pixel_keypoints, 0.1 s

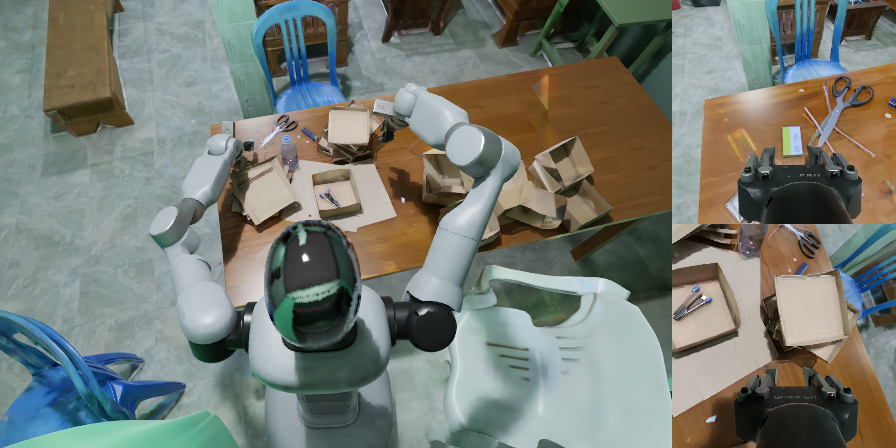R 156 -308 1320, -17 6 98, 18 -98 9, 38. L -362 -318 1516, 2 -26 97, 100 3 -1, 48. Camera 1254, 0 -46 -89

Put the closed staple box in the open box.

R555352500543382500546355500 L402384504418381504404381504
